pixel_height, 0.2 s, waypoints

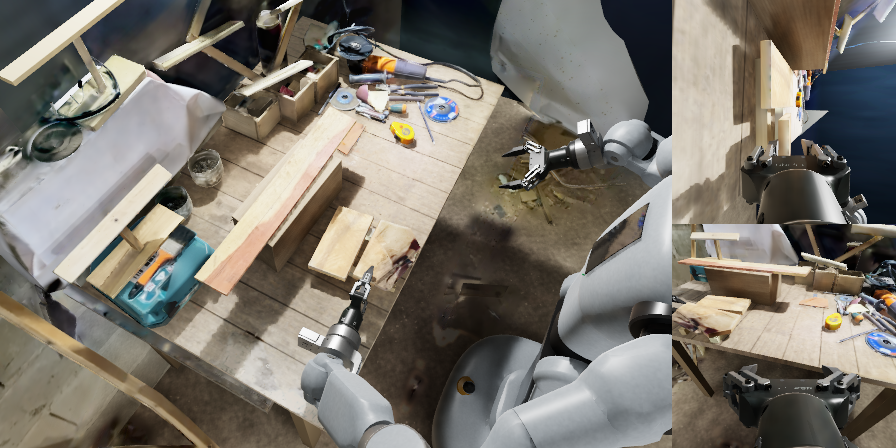R 419 1013 807, -79 57 20, 24 0 97, 102. L 71 1064 534, 34 23 91, 8 -97 21, 39. Camera 1130, -1 84 54, 100 1 0

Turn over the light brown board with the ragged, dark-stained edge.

L370274066500500500461
